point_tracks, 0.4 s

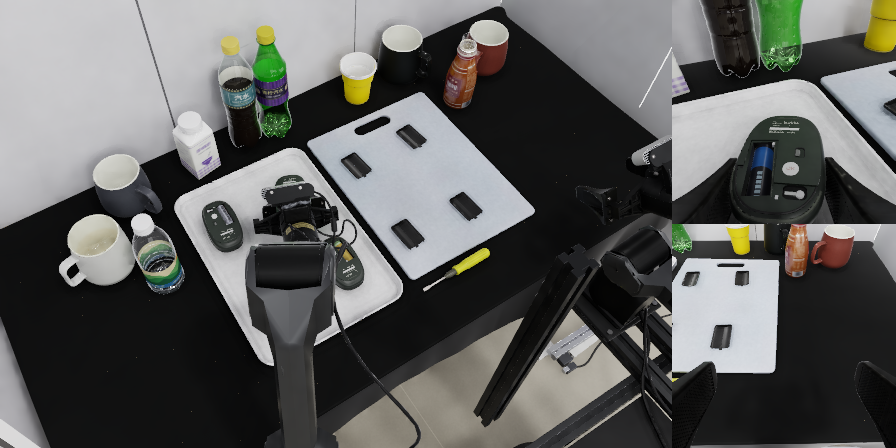R 421 -70 985, -45 -31 84, 85 -42 30, 101. L -80 -42 1154, -17 -48 86, 98 -16 11, 58. Camera 952, 0 -56 -83
0: (681.0, 200.3, 0.884)
1: (581.6, 194.5, 0.966)
2: (638.6, 163.0, 1.003)
10: (299.8, 233.8, 1.051)
11: (312.9, 197.5, 1.158)
12: (269.9, 204.3, 1.150)

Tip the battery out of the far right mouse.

10: (298.3, 224.9, 1.028)
11: (300.3, 190.7, 1.133)
12: (279.4, 193.9, 1.129)
